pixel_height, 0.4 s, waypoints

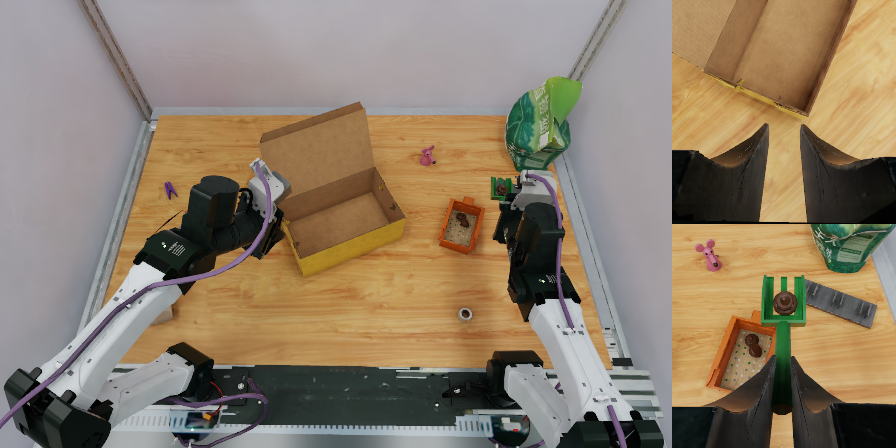R 337 772 474, 14 33 94, 99 -3 -13, 13. L -123 742 415, 56 58 59, 72 1 -69, 23. Camera 956, -1 87 50, 100 1 0

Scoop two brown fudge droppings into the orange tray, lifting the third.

R490225192491467499487 L257234220499483499501
